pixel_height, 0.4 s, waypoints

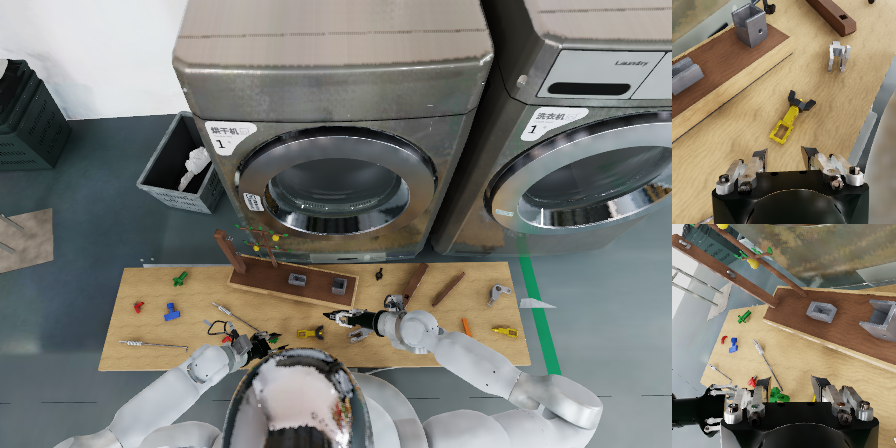R -39 1190 327, -79 54 29, 61 71 34, 45. L -197 1293 267, 51 78 37, 58 0 -82, 38. Camera 1491, -2 88 47, 100 2 0

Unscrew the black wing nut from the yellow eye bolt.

R329314295498499506499 L300333160498556501493
